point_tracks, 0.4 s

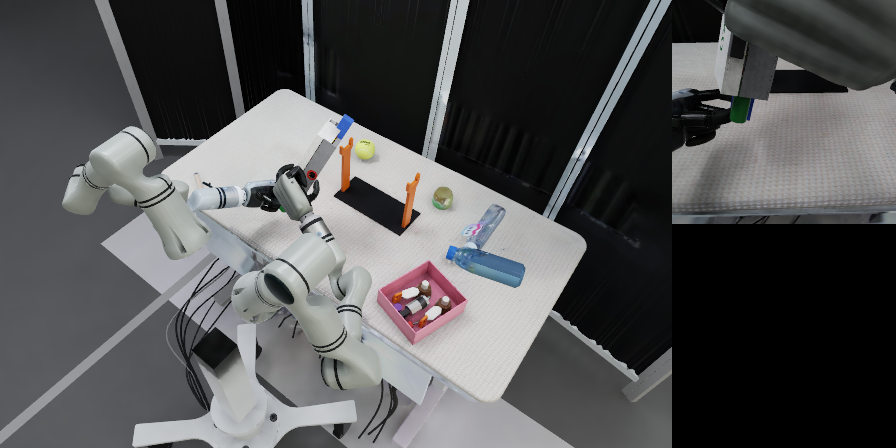R -78 -121 1236, 23 -47 85, -83 -55 -8, 63, tips -20 86 122, -33 139 137, -29 87 77, -41 86 60, -60 81 54. L -122 -58 1374, 92 16 -37, 40 -46 79, 28, tips 17 94 112, 42 117 138, 36 84 80, 49 85 63, 64 81 53. Camera 1150, 0 -64 -77
0: (289.3, 195.5, 1.134)
1: (318.3, 184.3, 1.239)
2: (290.3, 165.7, 1.233)
3: (-0.020, 0.086, 0.122)
4: (-0.033, 0.139, 0.137)
5: (-0.029, 0.087, 0.077)
6: (-0.041, 0.086, 0.060)
7: (-0.060, 0.081, 0.054)
10: (254.2, 196.7, 1.418)
11: (295.6, 199.2, 1.393)
12: (287.4, 206.7, 1.355)
13: (0.017, 0.094, 0.112)
14: (0.042, 0.117, 0.138)
15: (0.036, 0.084, 0.080)
16: (0.049, 0.085, 0.063)
17: (0.064, 0.081, 0.053)

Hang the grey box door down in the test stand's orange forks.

0: (290.0, 192.2, 1.146)
1: (320.4, 182.7, 1.252)
2: (290.6, 162.4, 1.246)
3: (-0.020, 0.087, 0.122)
4: (-0.033, 0.138, 0.137)
10: (254.1, 196.6, 1.419)
11: (293.2, 201.2, 1.382)
12: (289.8, 204.3, 1.367)
